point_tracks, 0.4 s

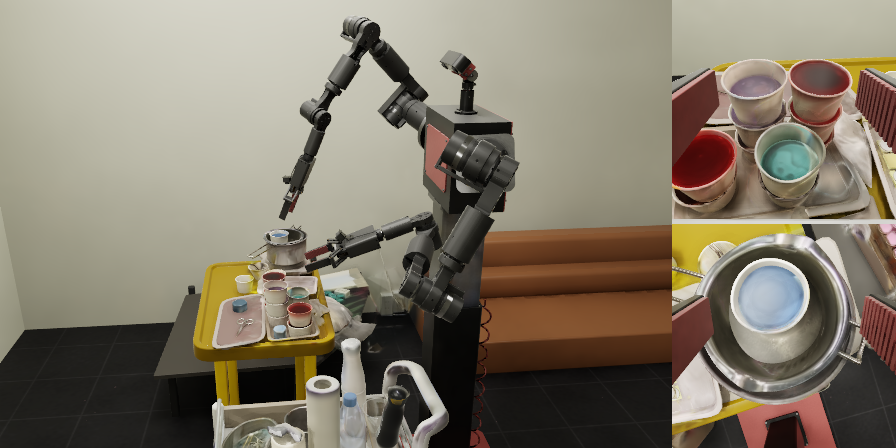R -174 -31 2103, -37 86 34, 20 -29 94, 84. L -85 111 1758, -93 35 7, -6 -34 94, 80. Camera 883, 0 -94 -34
0: (297.6, 184.3, 2.062)
1: (281.4, 219.3, 2.055)
2: (289.7, 211.0, 2.152)
10: (345.3, 247.8, 1.750)
11: (306.2, 255.6, 1.805)
12: (306.7, 269.4, 1.711)

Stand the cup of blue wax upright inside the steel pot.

0: (297.6, 183.3, 2.062)
1: (281.3, 218.4, 2.054)
2: (289.7, 210.1, 2.152)
10: (345.3, 247.9, 1.750)
11: (306.3, 255.7, 1.805)
12: (306.8, 269.5, 1.712)
